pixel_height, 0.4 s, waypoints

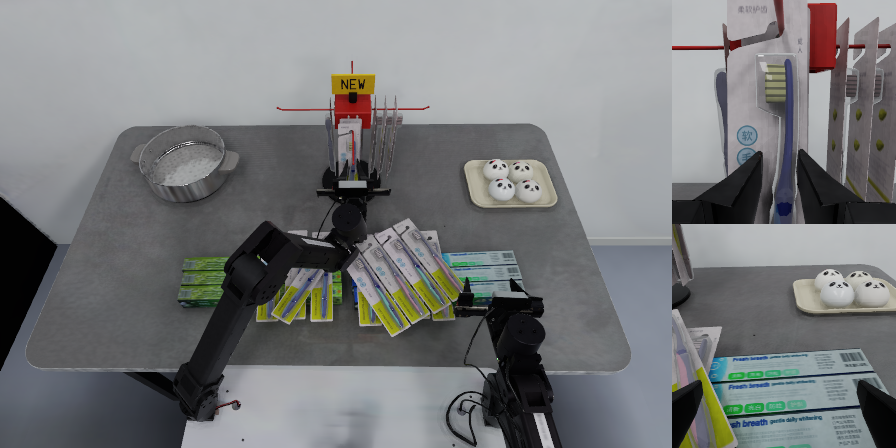R 316 806 385, 4 26 97, 100 3 -5, 92. L 25 731 665, 0 -20 98, 100 1 0, 21. Camera 918, -2 83 56, 100 2 0

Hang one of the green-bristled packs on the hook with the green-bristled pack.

L354164185504501501479
